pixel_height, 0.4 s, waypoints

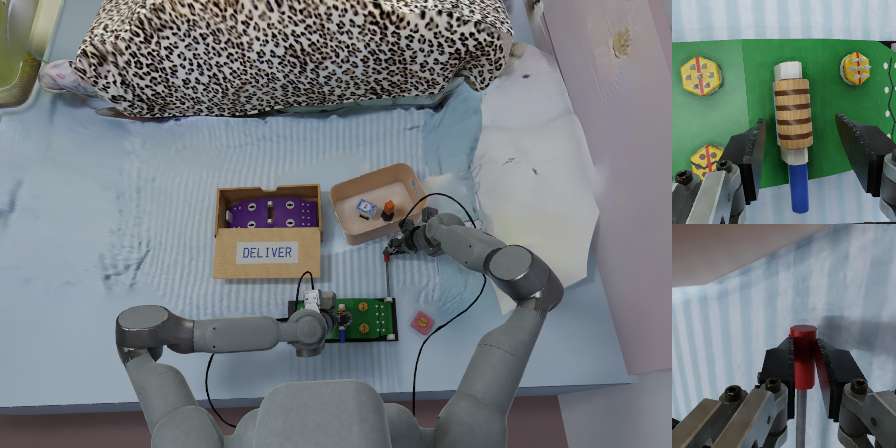R 150 1390 511, -42 90 8, 91 42 1, 17. L 0 1339 293, 26 93 27, 96 -27 1, 45. Camera 1418, -1 91 40, 100 1 0

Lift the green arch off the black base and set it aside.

R387253029500500500483 L341317056499499501455
